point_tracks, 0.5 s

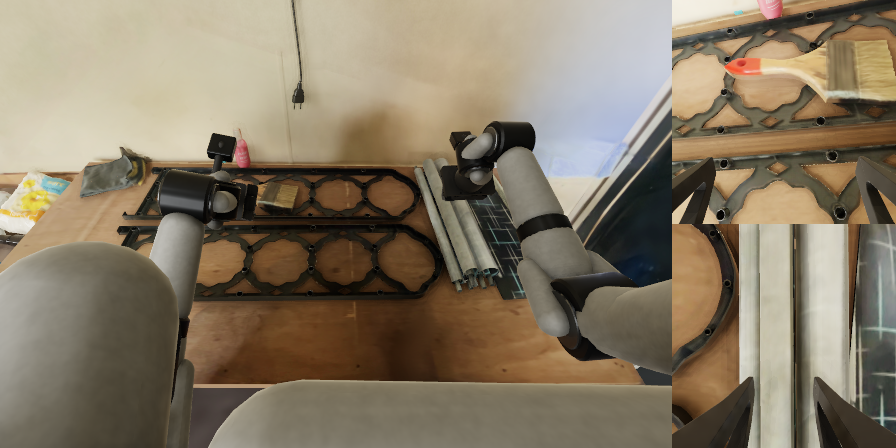R 268 -66 759, -1 27 96, 100 -4 2, 38. L -224 -54 671, -12 -7 99, 98 17 13, 89. Base. Camera 579, 0 -69 -72
0: (474.8, 173.3, 0.644)
1: (440.5, 195.5, 0.759)
2: (465.5, 194.5, 0.760)
10: (210.1, 197.0, 0.552)
11: (252.5, 202.1, 0.678)
12: (197.4, 192.6, 0.664)
base: (0.000, 0.000, 0.000)

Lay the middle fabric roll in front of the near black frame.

0: (473.3, 172.2, 0.645)
1: (438.8, 194.1, 0.760)
2: (463.7, 193.3, 0.762)
10: (210.0, 197.1, 0.552)
11: (252.5, 202.1, 0.678)
12: (197.4, 192.6, 0.664)
